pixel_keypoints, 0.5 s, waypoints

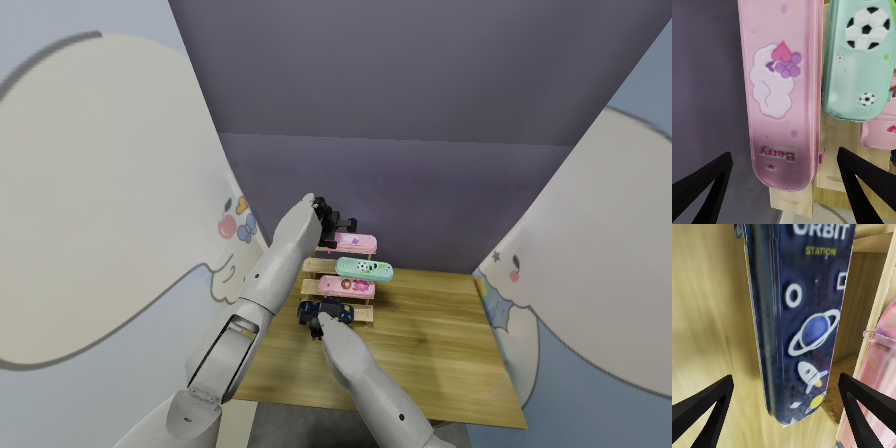R -15 345 836, 9 29 95, 10 -95 28, 89. L -6 47 860, 29 47 84, -12 88 -45, 89. Base. Camera 932, -1 -72 -69

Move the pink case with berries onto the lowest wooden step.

R491641508493659507497612506 L488496500497536503500501497 B500500500
